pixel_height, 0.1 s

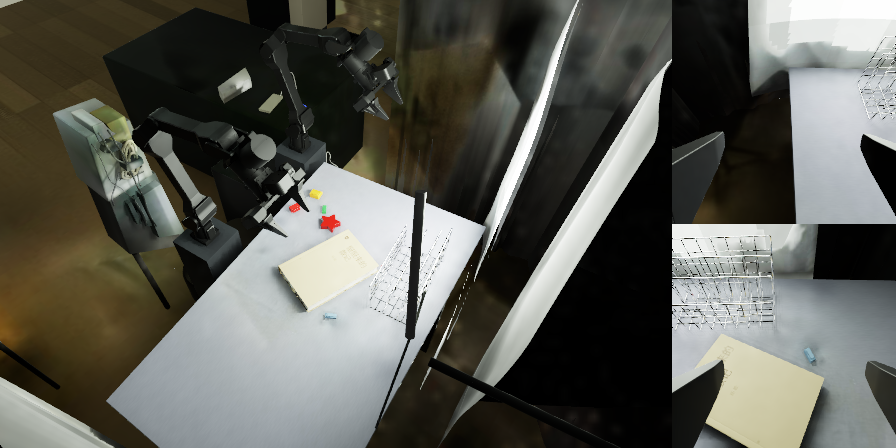R -98 761 656, 64 67 -38, -52 1 -85, 86. L 162 742 1069, 66 63 -41, -53 0 -85, 86. Camera 1033, 0 76 65, 100 0 0

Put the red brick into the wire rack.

R304219244515499504500
